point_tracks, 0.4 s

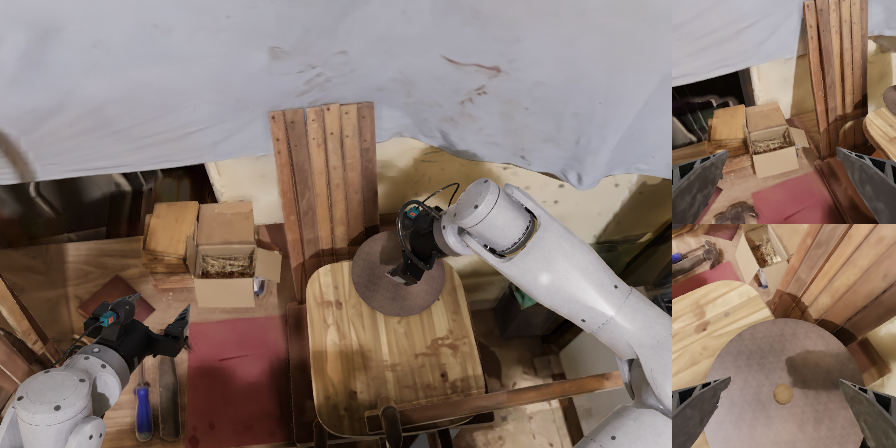R 112 54 1008, -45 25 86, 41 -80 44, 82. L -272 129 874, 20 -41 89, 97 19 -13, 83. Camera 974, -1 -49 -87
0: (438.5, 239.1, 0.905)
1: (387.7, 277.5, 0.986)
2: (408.1, 231.2, 1.031)
10: (120.7, 353.9, 0.768)
11: (193.0, 313.3, 0.868)
12: (131.9, 299.8, 0.881)

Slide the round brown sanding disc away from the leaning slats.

0: (420.7, 234.8, 0.916)
1: (374.7, 276.1, 0.996)
2: (394.0, 229.9, 1.043)
